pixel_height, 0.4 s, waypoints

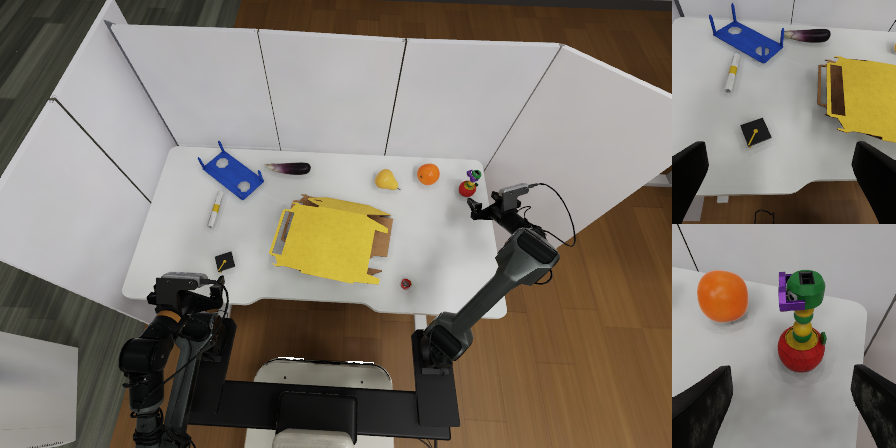R 485 973 594, -27 46 84, 95 2 30, 82. L -318 795 257, 10 57 82, 99 -6 -8, 100. Camera 1067, 1 89 46, 100 -1 0

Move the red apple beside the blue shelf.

R484193077511474503497
